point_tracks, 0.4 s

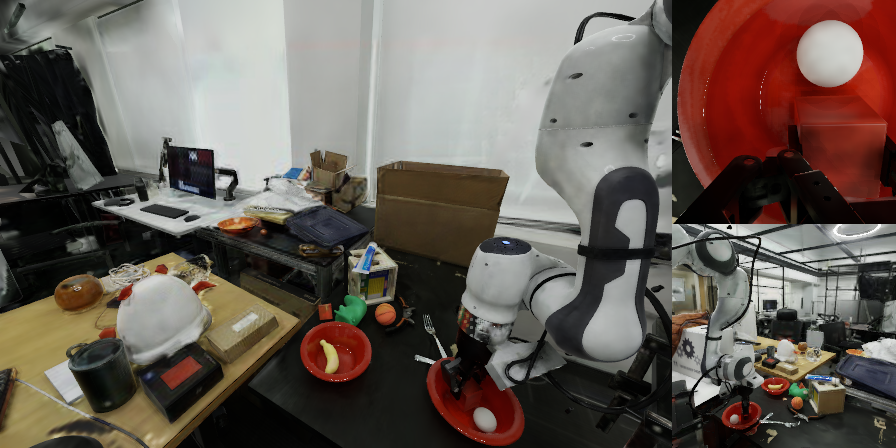R 277 355 534, 0 94 35, -95 11 -30, 46. Camera 563, 1 -93 -36
0: (476.1, 346.4, 0.491)
1: (476.7, 384.2, 0.544)
2: (452.4, 393.8, 0.524)

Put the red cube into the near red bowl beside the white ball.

0: (474.9, 347.7, 0.493)
1: (476.8, 384.0, 0.548)
2: (448.9, 395.3, 0.525)
